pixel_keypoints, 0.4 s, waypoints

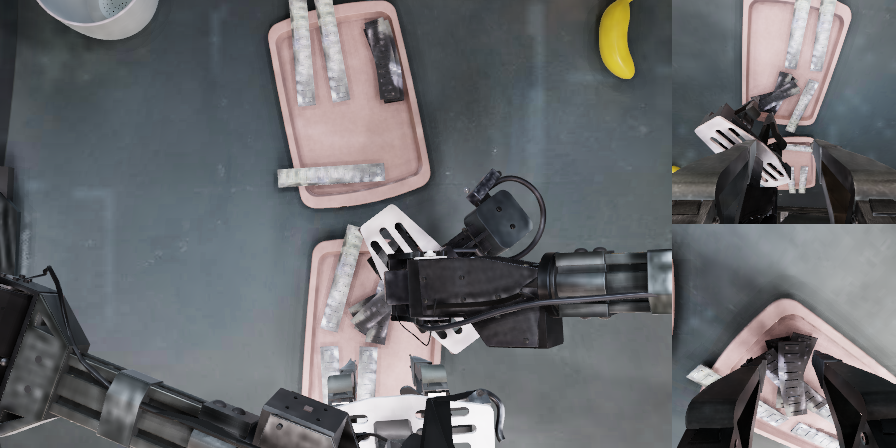R 80 63 821, 4 5 100, 59 80 -6, 35. L 42 129 666, 0 -22 98, -100 9 2, 46. Camera 854, -3 -5 -100

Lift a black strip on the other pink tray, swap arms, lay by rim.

R580592500563567499582606501 L557819500513723500583713500
